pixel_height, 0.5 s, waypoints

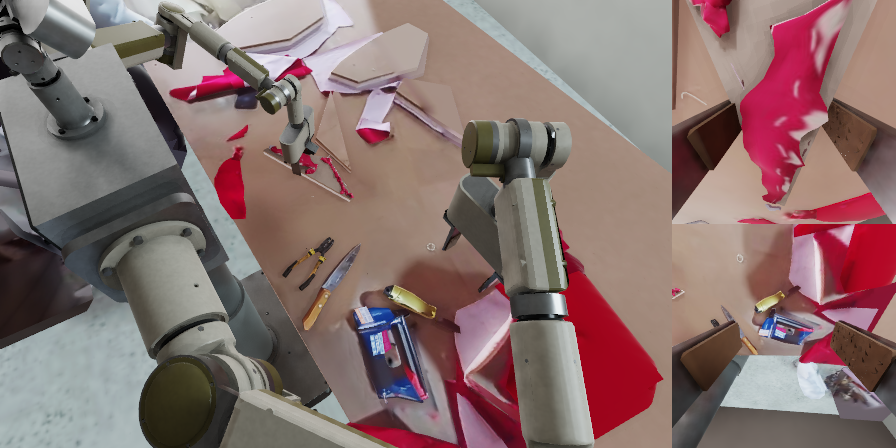R 228 626 285, -1 100 -1, 54 0 -84, 84. L -106 966 783, 1 100 0, -37 1 -93, 68. Camera 983, 0 86 50, 100 0 0

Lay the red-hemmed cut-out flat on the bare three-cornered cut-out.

R468264357500500500500 L304145074500513500459
